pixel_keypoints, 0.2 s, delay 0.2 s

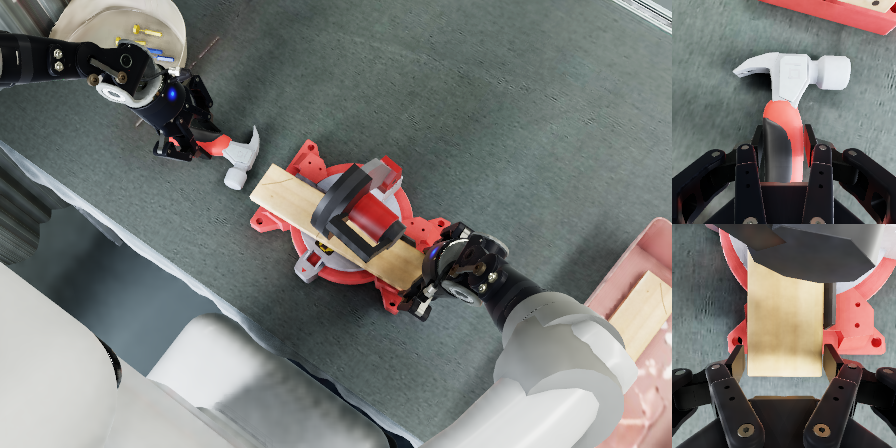R 117 73 1070, -24 12 96, 52 -82 23, 70. L -201 -129 1175, 40 39 83, -29 91 -29, 42. Camera 1102, 0 -29 -96

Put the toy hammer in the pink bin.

R613568500 L328317500372385505376369495
